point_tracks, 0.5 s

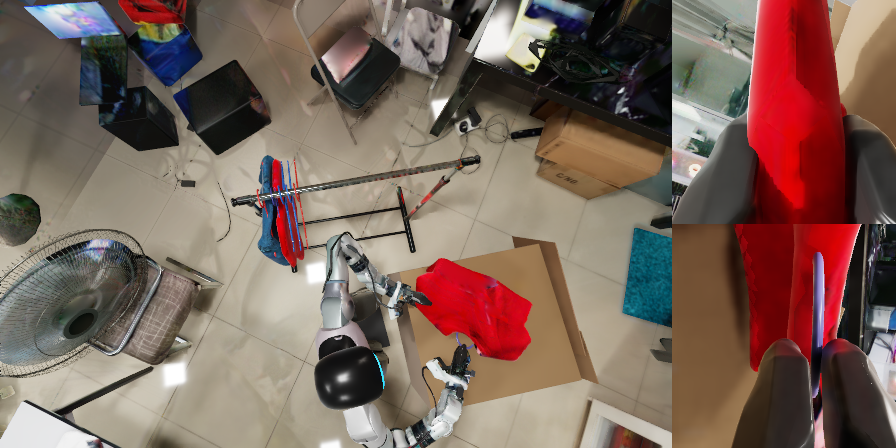R 389 383 996, 41 -74 53, 24 -48 -84, 3. L 286 259 1042, 91 41 -8, -17 53 83, 22. Camera 1222, 0 -18 -98
0: (454.3, 388.3, 0.932)
1: (460.8, 349.5, 1.006)
2: (465.1, 348.3, 0.986)
10: (390.5, 288.6, 1.052)
11: (422.5, 306.7, 1.060)
12: (427.6, 302.4, 1.025)

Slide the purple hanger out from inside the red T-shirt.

0: (453.6, 396.7, 0.917)
1: (460.2, 356.3, 0.988)
2: (463.9, 355.4, 0.971)
10: (390.7, 288.7, 1.052)
11: (424.1, 305.4, 1.050)
12: (426.5, 303.4, 1.033)
